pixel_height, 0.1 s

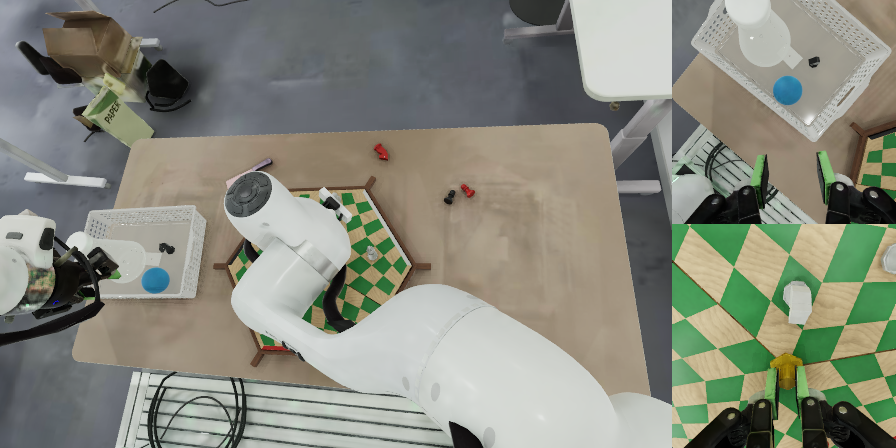R -202 780 212, 0 100 1, 76 0 -65, 14. L -542 610 148, -17 97 20, 76 0 65, 43. Camera 853, -18 92 35, 98 19 0

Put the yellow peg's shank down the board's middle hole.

R312263073500500500489 L102284243
